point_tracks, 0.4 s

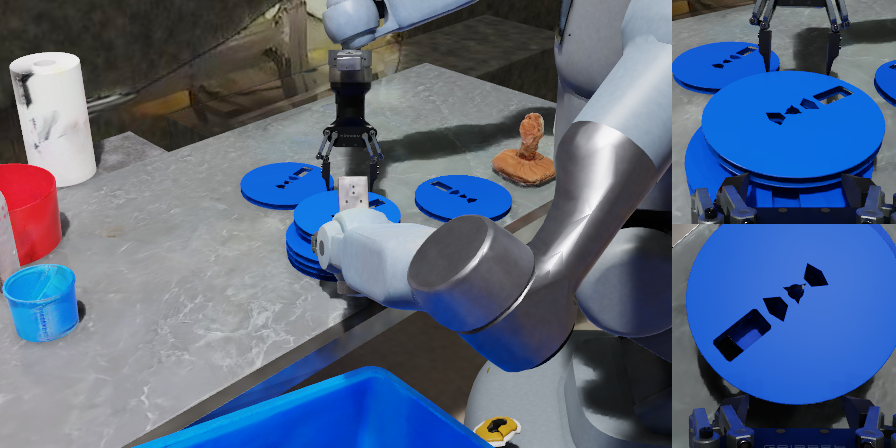R 24 -56 1484, -1 99 17, -100 -2 5, 71. L 21 28 1332, -2 1 100, 100 -2 2, 72. Camera 742, 0 -87 -50
0: (350.3, 122.9, 1.463)
1: (375.6, 192.2, 1.481)
2: (323.7, 191.4, 1.486)
10: (352.8, 243.3, 1.212)
11: (378.6, 241.4, 1.333)
12: (320.2, 242.8, 1.331)

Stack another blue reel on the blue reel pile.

0: (344.4, 131.8, 1.441)
1: (369.5, 202.3, 1.459)
2: (317.4, 201.3, 1.462)
10: (346.1, 254.0, 1.198)
11: (372.5, 250.2, 1.319)
12: (314.4, 251.6, 1.317)
